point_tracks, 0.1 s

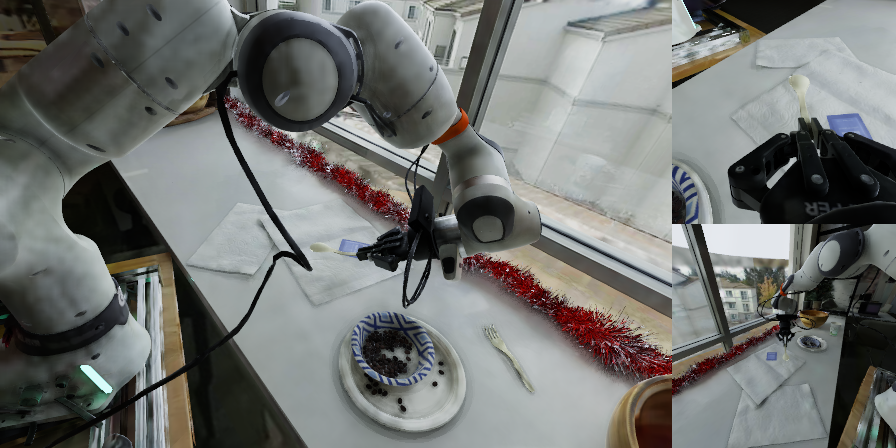R 62 68 749, -87 22 45, 27 -55 79, 11. Camera 558, 8 -80 -59
0: (415.1, 243.9, 0.695)
1: (362.1, 258.3, 0.736)
2: (364.9, 249.7, 0.761)

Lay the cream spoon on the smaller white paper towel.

0: (412.4, 237.8, 0.686)
1: (359.7, 250.0, 0.735)
2: (361.5, 243.7, 0.749)
